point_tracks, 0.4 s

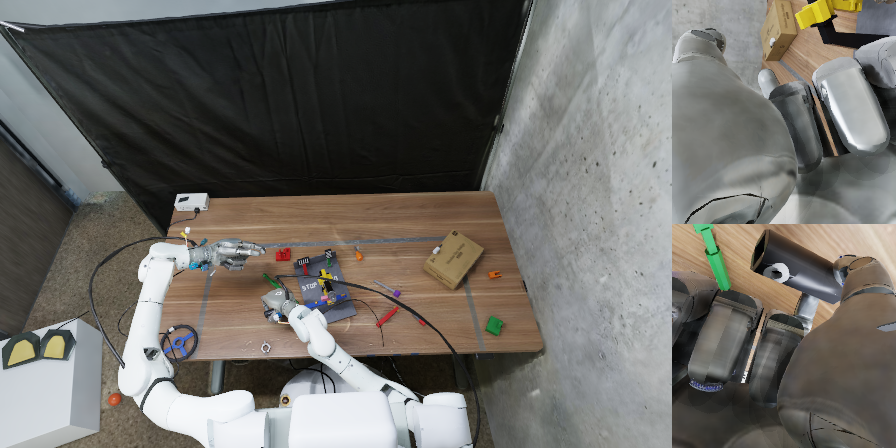R -239 318 1356, -23 58 78, 30 80 -51, 21, tips -40 -149 230, -39 -179 232, -13 -144 130, 6 -146 130, 25 -150 123. L -242 95 1218, 95 26 -17, 18 -2 98, 36, tips -38 140 236, -37 184 236, -12 143 138, 9 144 134, 28 149 125. Camera 1391, -2 -56 -83
0: (271.9, 299.1, 1.263)
1: (267.4, 308.3, 1.367)
2: (269.9, 319.0, 1.346)
3: (-0.040, -0.149, 0.230)
4: (-0.039, -0.179, 0.232)
5: (-0.013, -0.144, 0.130)
6: (0.006, -0.146, 0.130)
7: (0.025, -0.150, 0.123)
10: (226.1, 243.6, 1.238)
11: (263.4, 252.8, 1.245)
12: (256.7, 254.6, 1.190)
13: (-0.038, 0.140, 0.236)
14: (-0.037, 0.184, 0.236)
15: (-0.012, 0.143, 0.138)
16: (0.009, 0.144, 0.134)
17: (0.028, 0.149, 0.125)

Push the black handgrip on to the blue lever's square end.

0: (274.7, 302.6, 1.255)
1: (270.6, 314.3, 1.354)
2: (271.9, 319.6, 1.343)
10: (226.1, 243.7, 1.237)
11: (263.5, 252.8, 1.247)
12: (256.5, 254.7, 1.188)
14: (-0.037, 0.183, 0.235)
